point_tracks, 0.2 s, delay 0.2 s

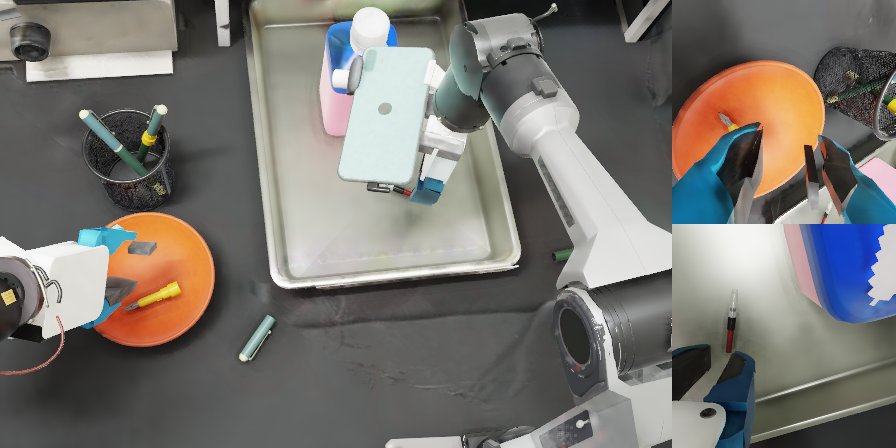R 110 -51 907, -10 25 96, 22 -94 27, 21. L -221 42 801, 9 -13 99, 11 -99 -13, 20. Camera 866, 9 -36 -93
0: (451.3, 146.6, 0.792)
1: (424.0, 197.4, 0.902)
2: (430.2, 166.0, 0.913)
10: (80.6, 287.3, 0.683)
11: (130.0, 245.6, 0.798)
12: (127.4, 282.0, 0.804)

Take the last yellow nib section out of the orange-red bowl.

0: (451.2, 146.6, 0.792)
1: (424.0, 197.4, 0.902)
2: (430.2, 165.9, 0.913)
10: (86.4, 283.9, 0.684)
11: (126.1, 263.1, 0.805)
12: (132.7, 299.0, 0.803)
